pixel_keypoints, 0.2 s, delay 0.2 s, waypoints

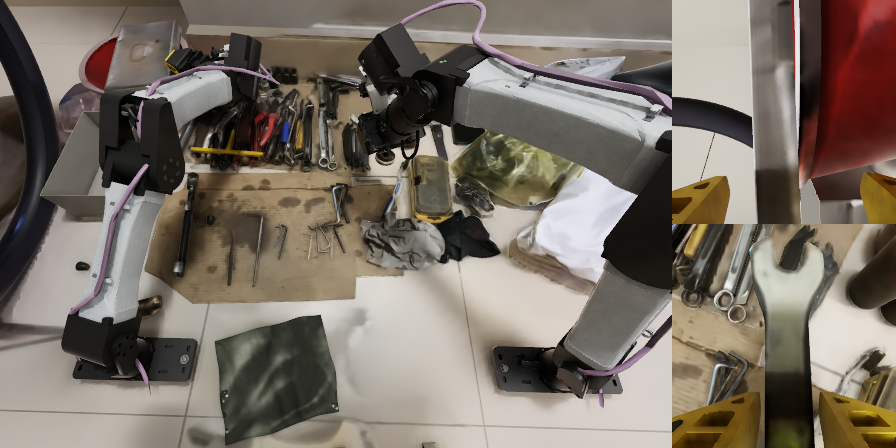R 79 -163 600, -18 -2 98, 93 -34 16, 29. L -360 -334 722, -94 -25 23, 9 46 88, 67. Camera 617, -1 -46 -89

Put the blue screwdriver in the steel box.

R565344499536375503545371495 L394295488359308492338255481
